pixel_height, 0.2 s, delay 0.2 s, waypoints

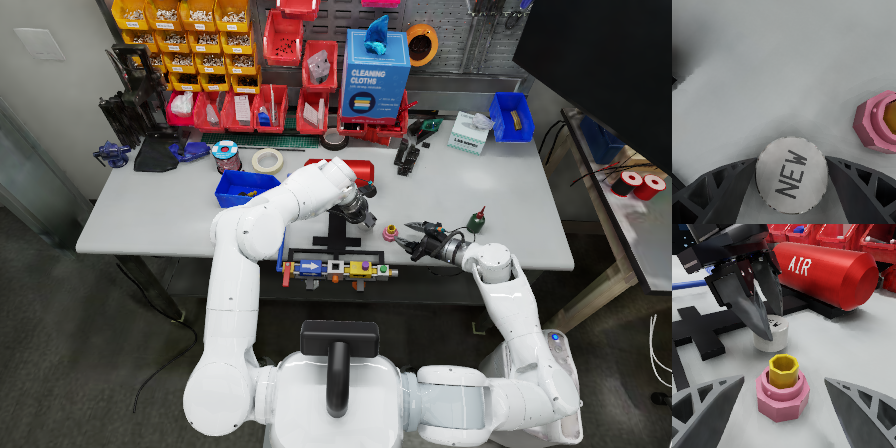R 209 1004 658, -73 36 59, 63 0 78, 51. L 103 1031 721, 34 91 25, 61 0 -79, 46. Camera 1061, 1 83 56, 100 -1 0

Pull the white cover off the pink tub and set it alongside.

R402231059500500501499 L366221022500501500454
